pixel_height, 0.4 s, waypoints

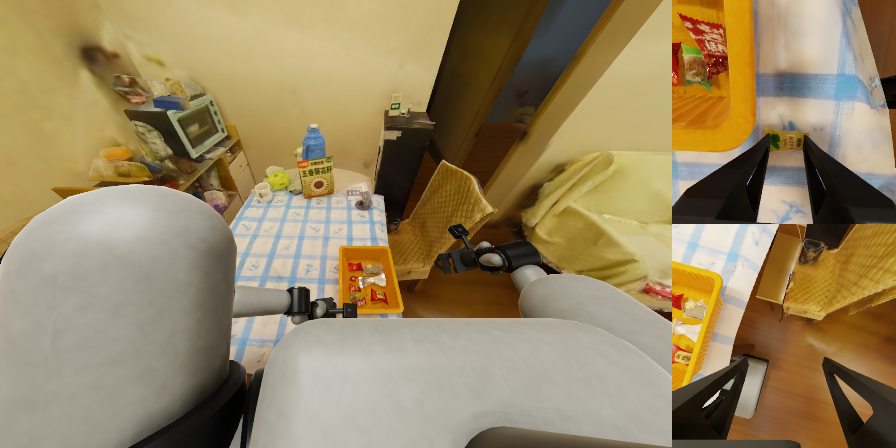R 393 563 364, -13 87 48, 97 0 26, 89. L -10 695 200, 34 94 -1, -2 0 -100, 38. Base. Camera 711, 0 72 69, 100 0 0

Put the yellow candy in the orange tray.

R448261148500500500500 L326322085500500499496
